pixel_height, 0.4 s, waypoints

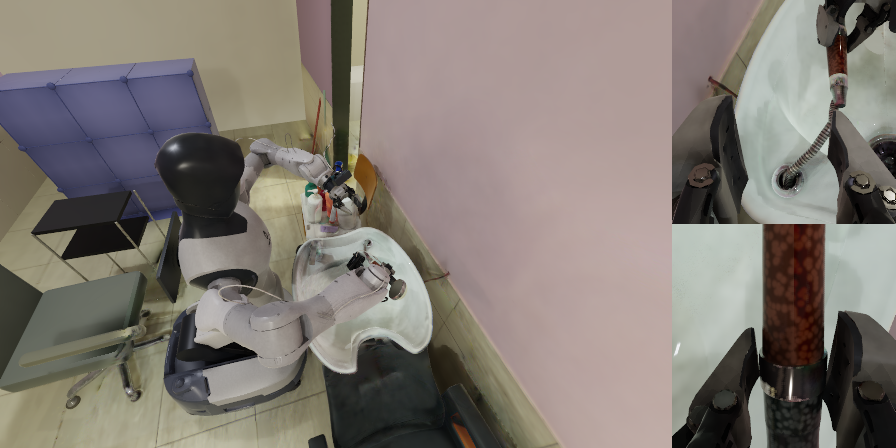R 176 873 588, 31 71 63, 57 -67 47, 35. L 67 707 765, 66 29 -69, -75 26 -61, 44. Camera 1249, 0 72 70, 100 1 0

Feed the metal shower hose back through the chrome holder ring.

R388256474496476441465 L355209542500500500499
